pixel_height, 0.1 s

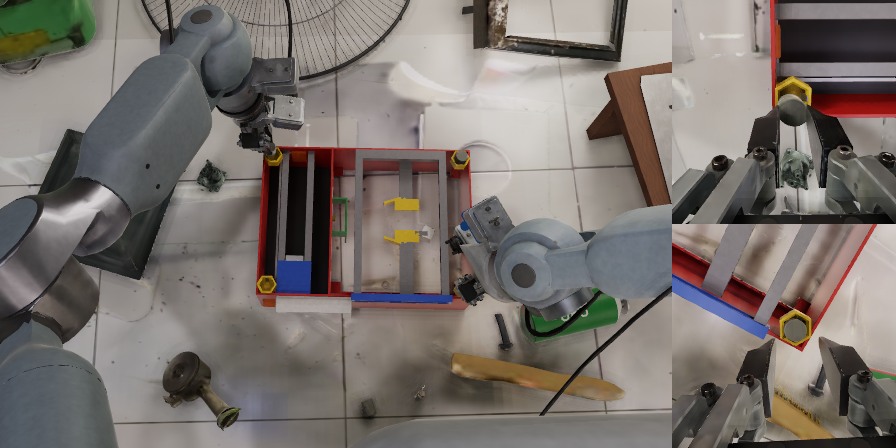R 200 1038 228, -6 99 13, 86 -1 50, 30. L -107 1057 456, 14 99 0, -1 0 -100, 17. Camera 1183, 0 96 30, 100 0 0

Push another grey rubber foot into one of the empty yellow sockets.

R471284145500500500501 L270149120500501500483
